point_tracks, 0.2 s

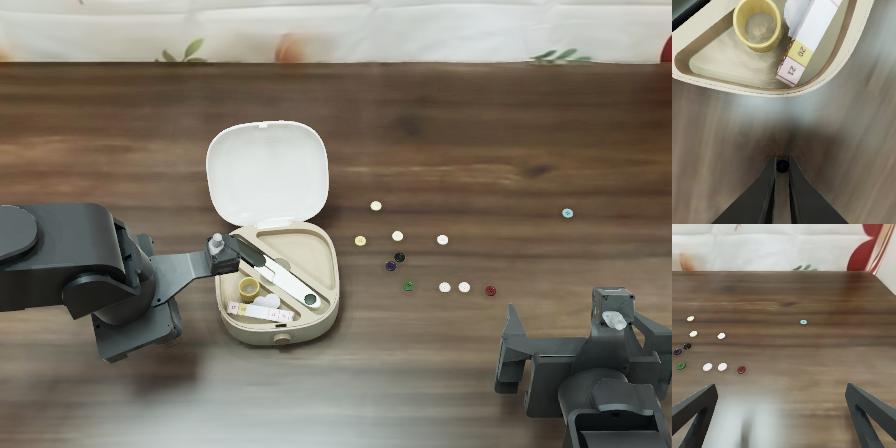R 210 84 775, -1 -58 81, 100 -1 0, 99. L -163 101 811, 20 45 87, 31 81 -50, 9. Camera 770, 0 -52 -85
0: (602.5, 419.0, 0.678)
1: (502.4, 317.7, 0.775)
2: (633.6, 316.6, 0.775)
10: (109.4, 279.8, 0.707)
11: (167.2, 343.8, 0.804)
12: (160.7, 316.9, 0.818)

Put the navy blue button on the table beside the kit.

0: (602.4, 419.0, 0.678)
1: (502.3, 317.8, 0.775)
2: (633.5, 316.7, 0.776)
10: (109.6, 281.5, 0.711)
11: (166.3, 342.0, 0.809)
12: (161.1, 320.6, 0.821)
